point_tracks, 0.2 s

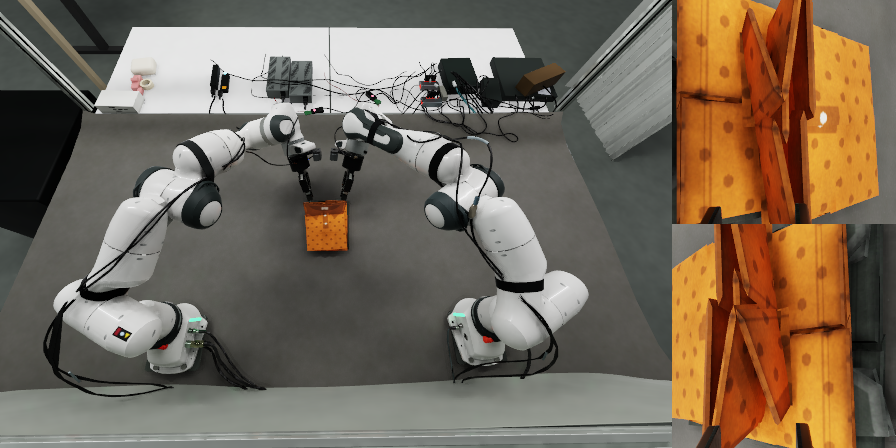R 32 -114 1107, -24 90 36, -3 -37 93, 40. L -107 -112 1105, 26 89 37, 3 37 -93, 40. Camera 1060, 2 -39 -92
0: (351.3, 167.3, 1.064)
1: (344.1, 198.2, 1.079)
2: (343.4, 194.1, 1.134)
10: (300.8, 167.9, 1.061)
11: (309.3, 198.6, 1.077)
12: (310.2, 194.5, 1.132)

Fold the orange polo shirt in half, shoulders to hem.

0: (351.8, 167.3, 1.064)
1: (344.7, 198.2, 1.079)
2: (343.9, 194.1, 1.135)
10: (300.0, 167.8, 1.059)
11: (308.3, 198.7, 1.075)
12: (309.2, 194.6, 1.131)
